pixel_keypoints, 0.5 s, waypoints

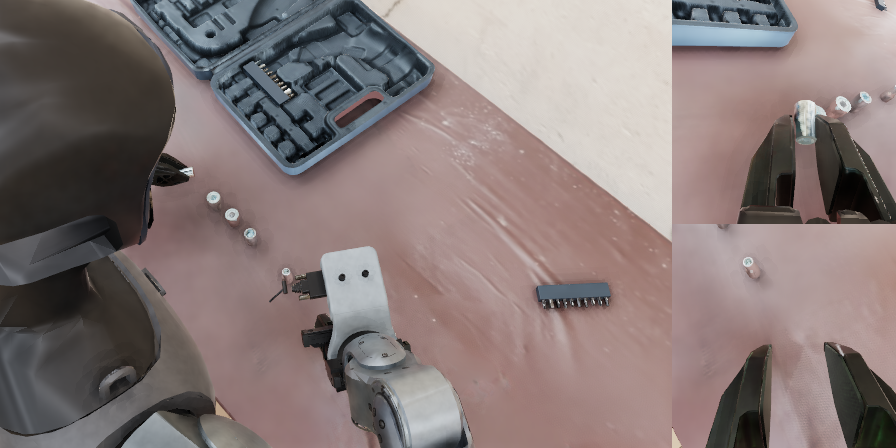R 5 96 657, -19 -16 97, 98 -12 17, 28. L -185 -60 772, 91 15 38, 20 64 -74, 12. Camera 710, 0 -45 -89

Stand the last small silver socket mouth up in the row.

R608798428539721441589699441 L268360499363443473366434467
